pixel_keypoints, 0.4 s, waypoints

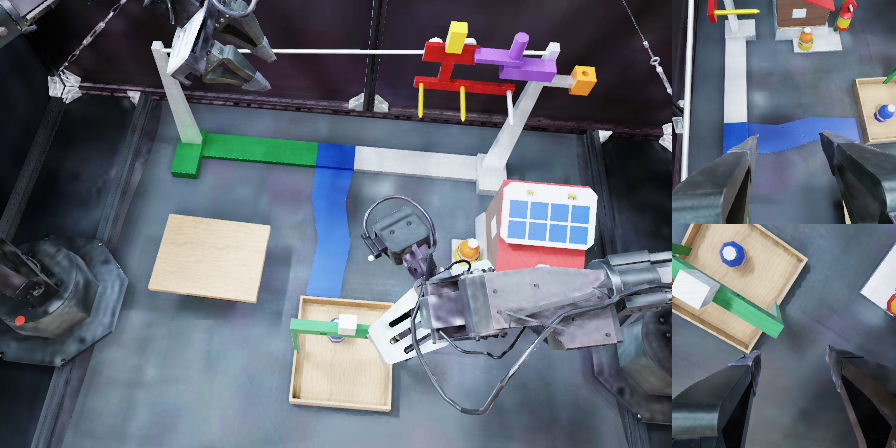R 96 116 647, -11 22 97, 87 -45 20, 43. L -88 -192 663, 74 37 56, -9 88 -46, 40. Camera 838, 2 -44 -90

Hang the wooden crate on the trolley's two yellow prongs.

R544714411494669436552673429 L342184500425299499433241502
